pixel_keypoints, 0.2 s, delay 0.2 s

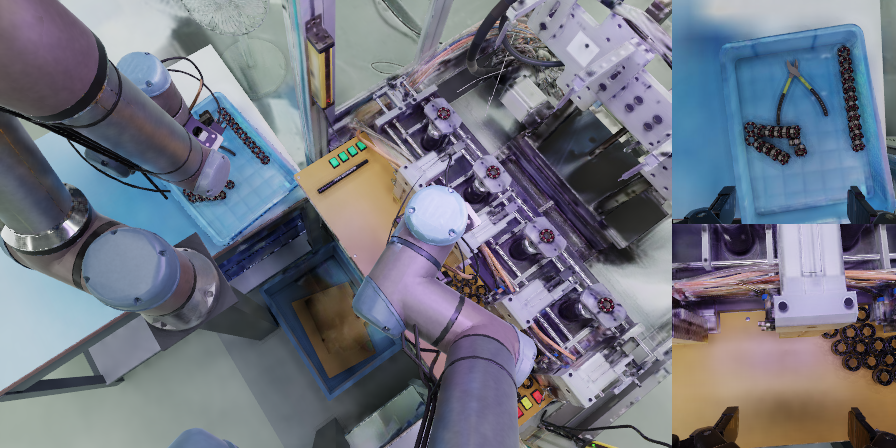R 156 69 845, 10 27 96, 49 82 -28, 88. L -320 -164 1001, -4 24 97, 84 -51 16, 88. Camera 1178, 0 -28 -96

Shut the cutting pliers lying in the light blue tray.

R605694418576650430606740428 L343356500379376499339408501
